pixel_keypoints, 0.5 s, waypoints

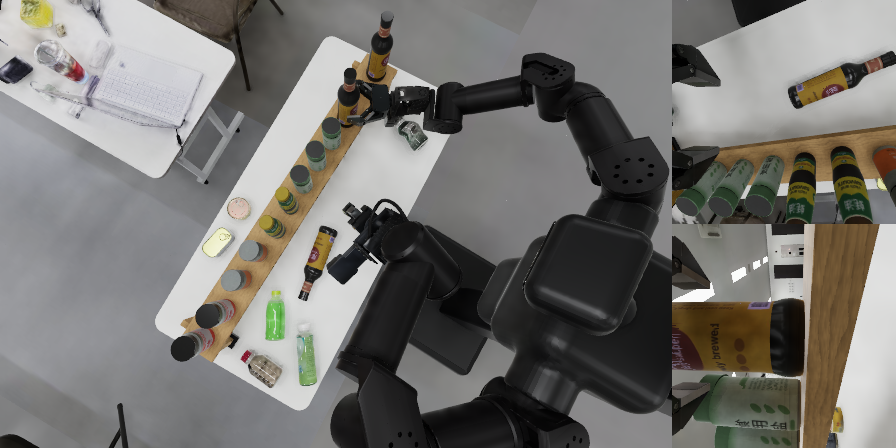R 28 -346 956, -100 5 -1, 5 99 -13, 86. L 52 -13 815, -21 -19 96, -69 -67 -28, 59. Camera 1124, 0 -14 -99

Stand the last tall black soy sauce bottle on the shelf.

R571323497529298502530353497 L503581580486536569513562566
